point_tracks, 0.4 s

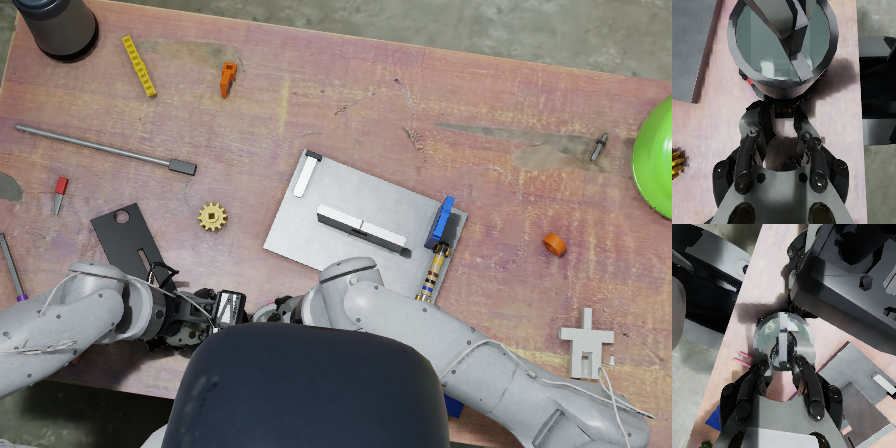R -90 162 1208, -48 28 83, -30 -94 14, 12. L -154 160 1273, 70 22 68, -16 98 -15, 25. Camera 1303, 0 -15 -99
0: (311.3, 321.4, 1.108)
1: (276.9, 347.0, 1.206)
2: (270.5, 325.8, 1.211)
10: (169.1, 317.9, 1.192)
11: (232.5, 344.0, 1.270)
12: (237.7, 314.6, 1.277)

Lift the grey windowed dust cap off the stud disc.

0: (312.7, 319.7, 1.082)
1: (275.5, 341.6, 1.180)
2: (271.5, 328.0, 1.183)
10: (169.1, 318.0, 1.192)
11: (234.0, 335.8, 1.272)
12: (236.3, 322.8, 1.275)
